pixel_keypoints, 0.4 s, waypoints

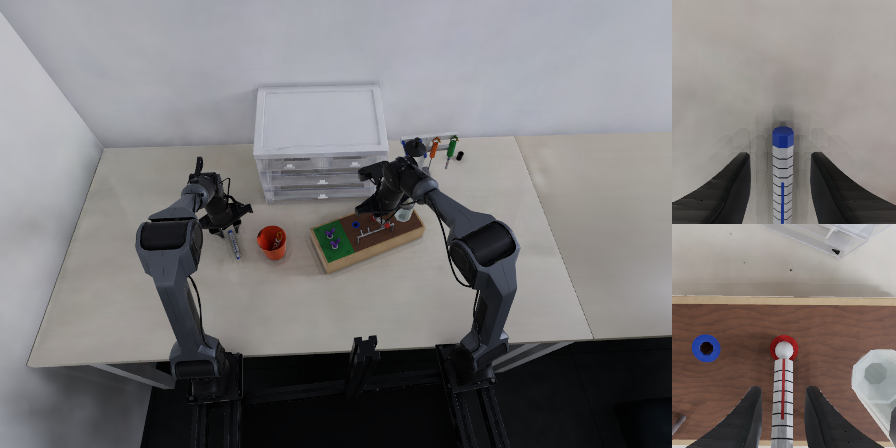R 119 -32 1021, -9 36 93, 92 -32 21, 23. L -306 19 1086, -1 51 86, 92 -34 21, 33. Camera 990, 1 -50 -87

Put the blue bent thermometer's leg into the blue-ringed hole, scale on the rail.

R555450491539483493550476491 L384480515405507515384518513
